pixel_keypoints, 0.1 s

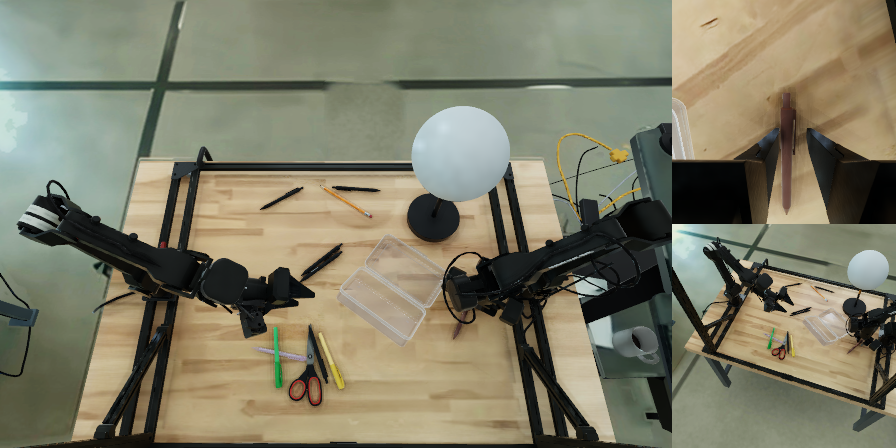R 348 202 1019, 0 42 91, 86 46 -22, 23. L -74 152 821, 88 20 42, 47 -37 -81, 79. Camera 1024, 0 -42 -91

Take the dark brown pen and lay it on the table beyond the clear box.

R654596483628609485647623484 L407599500475602497454618503
